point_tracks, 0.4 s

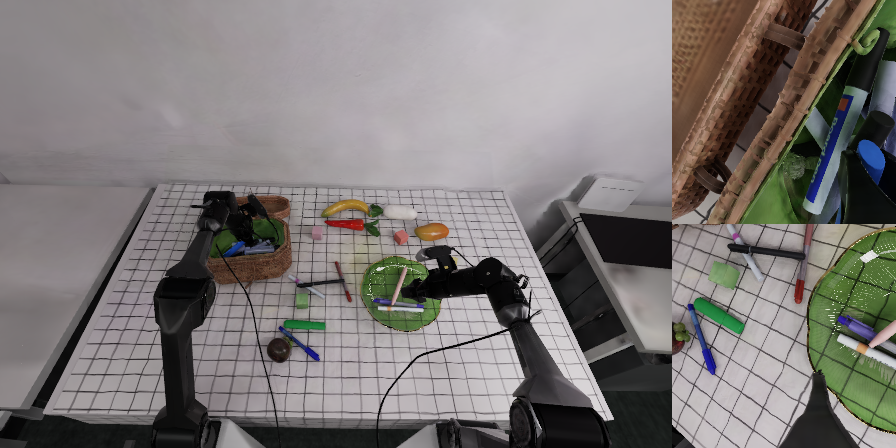R 190 164 775, -53 28 80, 81 -8 57, 44. L -279 41 983, 4 44 90, 61 70 -37, 11. Camera 894, 3 -63 -78
0: (452.8, 283.5, 0.679)
1: (403.7, 292.6, 0.757)
2: (421.1, 287.4, 0.793)
10: (234.6, 219.9, 0.875)
11: (250.0, 240.5, 0.977)
12: (244.9, 233.4, 0.989)

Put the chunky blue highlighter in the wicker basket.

0: (453.5, 283.7, 0.680)
1: (404.5, 292.9, 0.757)
2: (422.1, 287.6, 0.794)
10: (231.9, 218.2, 0.879)
11: (246.0, 236.7, 0.985)
12: (242.8, 232.0, 0.992)
